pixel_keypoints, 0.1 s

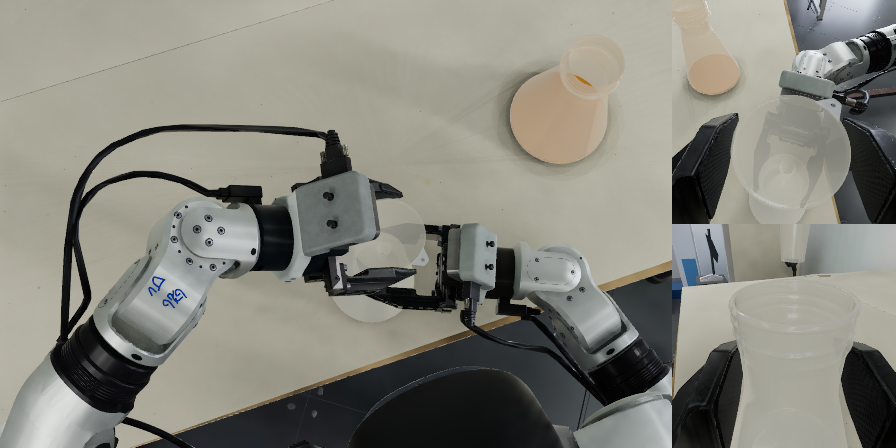R 35 37 849, -100 -8 2, 8 -97 23, 46. L 48 8 729, 87 1 50, 13 96 -25, 60. Camera 933, 0 -23 -97

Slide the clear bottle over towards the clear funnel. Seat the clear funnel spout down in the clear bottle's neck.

R667574502537600505542514502 L428528546563587547550467542
